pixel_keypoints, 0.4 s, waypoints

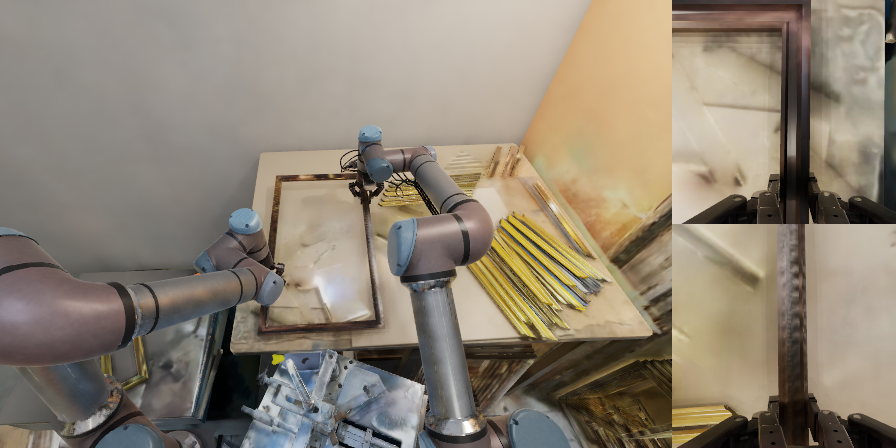R 117 -95 1250, 2 64 77, -100 3 0, 27. L -225 189 1029, 2 64 77, -100 4 -1, 27. Camera 940, -2 -66 -75

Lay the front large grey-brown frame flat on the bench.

R530436512531470510525470510 L424559508428589506434588506
